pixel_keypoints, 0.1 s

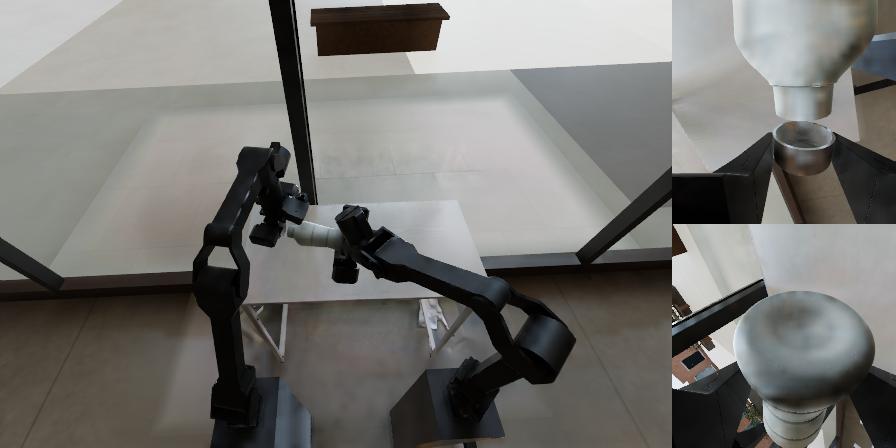R 9 39 768, -34 -13 93, -16 98 8, 55. L -152 12 791, 1 57 82, -25 79 -55, 34. Camera 845, -3 -63 -78

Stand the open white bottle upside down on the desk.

R524537500507503500503540500 L436466501442517506447498498
